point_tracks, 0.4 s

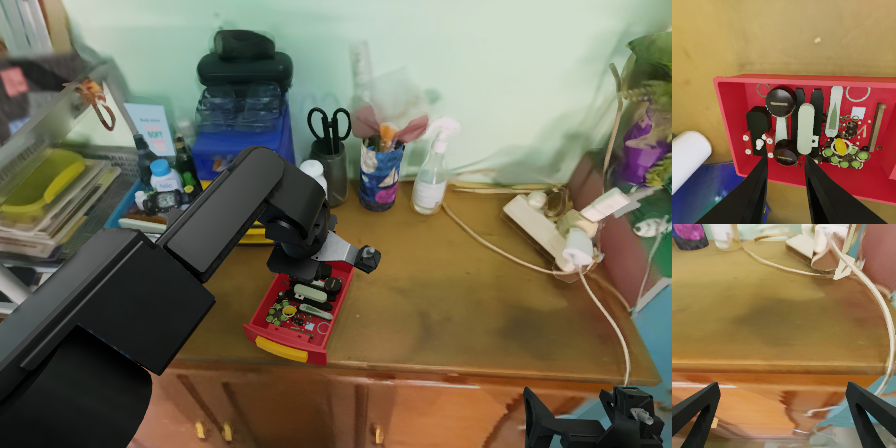R 309 233 517, 4 -39 92, 100 3 -3, 99. L -40 68 596, 5 52 85, -34 81 -47, 28. Camera 550, -1 -69 -72
0: (626.0, 490.6, 0.407)
1: (522.3, 396.7, 0.519)
2: (613.0, 400.2, 0.515)
10: (299.9, 228.6, 0.494)
11: (304.3, 281.9, 0.585)
12: (315.9, 254.8, 0.608)

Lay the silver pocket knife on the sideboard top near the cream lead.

10: (302.7, 227.7, 0.502)
11: (305.1, 281.1, 0.592)
12: (316.7, 254.1, 0.615)
